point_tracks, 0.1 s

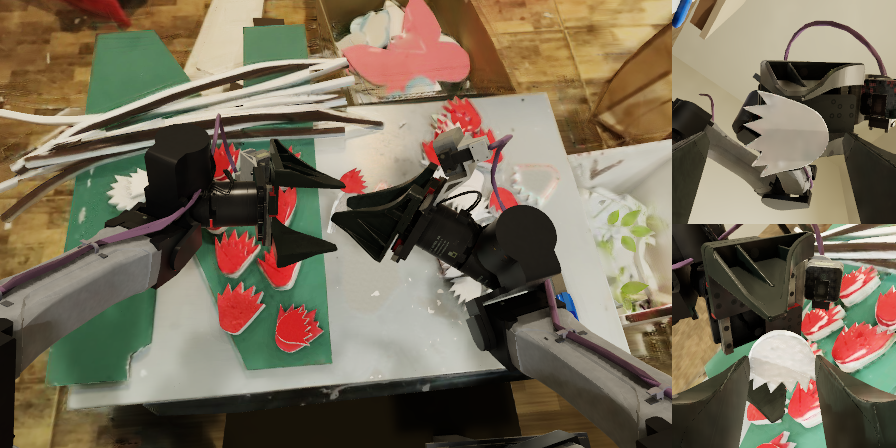R 18 -19 559, -85 -50 16, 41 -45 79, 42. L -8 -11 572, 97 -4 26, 10 -86 -50, 87. Camera 700, 0 -37 -93
0: (436.5, 258.9, 0.540)
1: (340.0, 219.6, 0.534)
2: (359.6, 198.5, 0.583)
10: (231.9, 218.3, 0.541)
11: (333.7, 176.5, 0.545)
12: (325.8, 250.2, 0.598)

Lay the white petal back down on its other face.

0: (436.5, 258.9, 0.540)
1: (340.6, 219.0, 0.535)
2: (359.1, 199.0, 0.582)
10: (232.7, 214.1, 0.540)
11: (334.5, 171.4, 0.543)
12: (326.8, 245.5, 0.598)
